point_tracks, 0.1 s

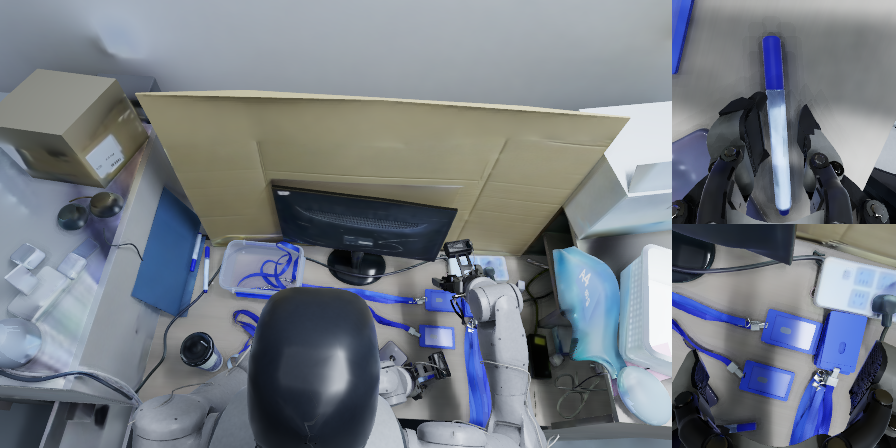R 334 148 1202, -11 -12 99, 98 -17 9, 121. L 249 459 1242, 52 25 82, 27 86 -44, 23. Camera 1338, 1 -47 -88
0: (472.2, 287.6, 1.084)
1: (430.1, 280.7, 1.196)
2: (477.6, 271.7, 1.209)
10: (405.4, 383.0, 1.144)
11: (423.7, 388.3, 1.233)
12: (418.6, 373.4, 1.251)

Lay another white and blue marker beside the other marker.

10: (401.8, 380.7, 1.121)
11: (420.8, 385.6, 1.210)
12: (415.7, 370.9, 1.228)
